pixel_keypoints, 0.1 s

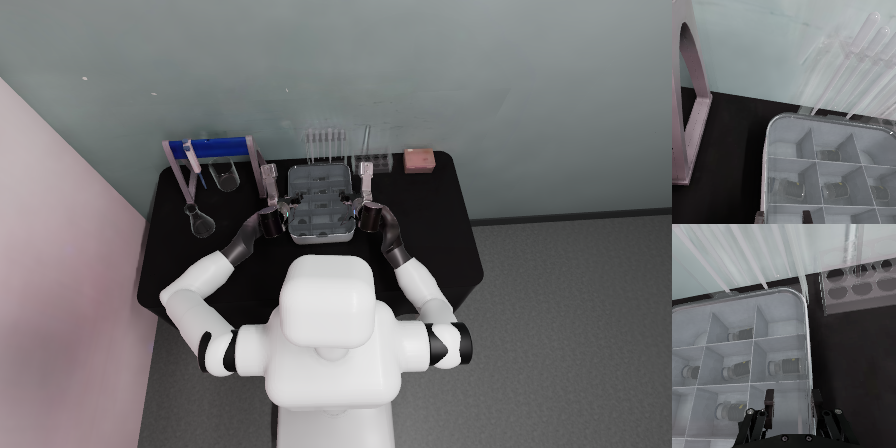R 47 -109 1344, -23 -35 91, 96 6 27, 35. L -161 -97 1338, 13 -37 92, 96 -17 -20, 38. Camera 1236, 0 -47 -88

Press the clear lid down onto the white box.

R522471500503455498523457502 L447477500466458498447463501
